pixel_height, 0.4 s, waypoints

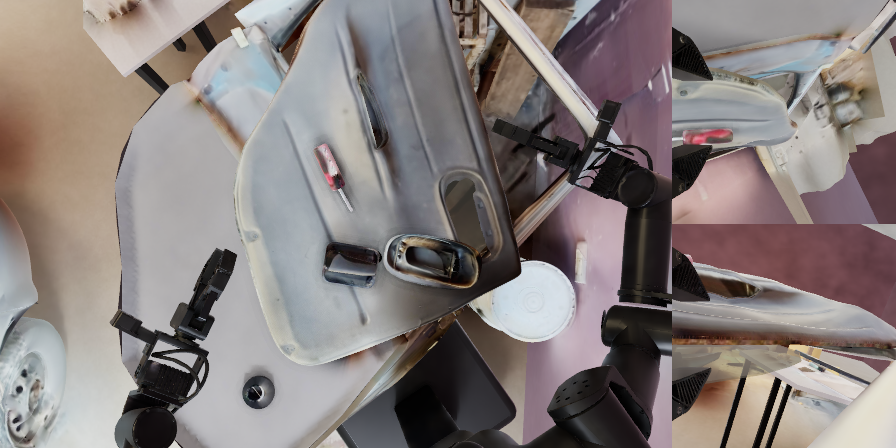R 336 1156 264, -89 17 42, 28 93 23, 56. L -209 1073 -3, 40 18 90, 46 -89 -3, 55. Camera 1321, 0 100 5, 100 0 0

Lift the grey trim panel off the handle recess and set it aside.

R498126165500500500498 L229256204499500498501
